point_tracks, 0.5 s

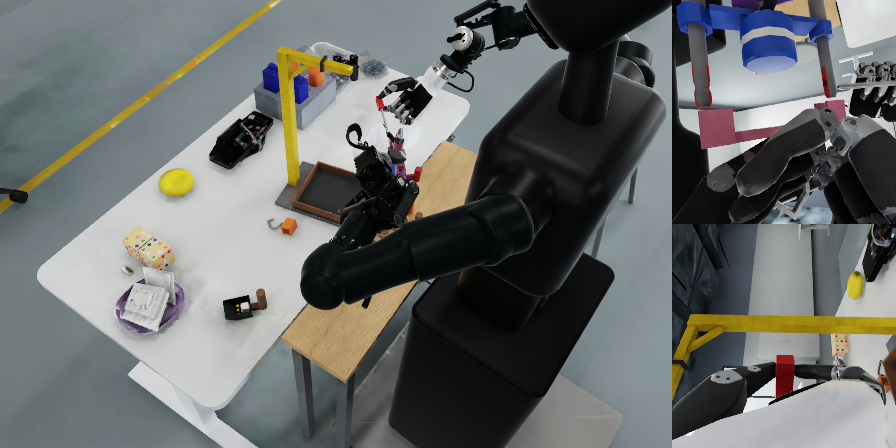R 106 -308 1399, -99 8 -11, -3 62 78, 13, tips -15 127 190, -16 168 199, -26 128 150, -48 134 143, -69 139 137. L 139 -167 1223, 77 -12 63, -47 -76 44, 19, tips 57 136 191, 60 178 200, 60 135 146, 80 139 136, 101 145 128. Camera 1143, 0 -62 -78
0: (425.6, 97.4, 1.412)
1: (379.1, 94.9, 1.386)
2: (377.9, 105.3, 1.412)
3: (-0.015, 0.127, 0.190)
4: (-0.016, 0.168, 0.199)
5: (-0.026, 0.128, 0.150)
6: (-0.048, 0.134, 0.143)
7: (-0.069, 0.139, 0.137)
10: (359.0, 149.1, 1.148)
11: (395.6, 141.0, 1.232)
12: (404.9, 153.5, 1.215)
13: (0.057, 0.136, 0.191)
14: (0.060, 0.178, 0.200)
15: (0.060, 0.135, 0.146)
16: (0.080, 0.139, 0.136)
17: (0.101, 0.145, 0.128)

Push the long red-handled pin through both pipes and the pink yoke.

0: (425.5, 97.3, 1.412)
1: (378.8, 96.9, 1.391)
2: (378.0, 103.2, 1.407)
10: (359.1, 151.2, 1.147)
11: (397.8, 144.9, 1.226)
12: (402.8, 151.3, 1.217)
13: (0.057, 0.135, 0.191)
14: (0.060, 0.177, 0.200)
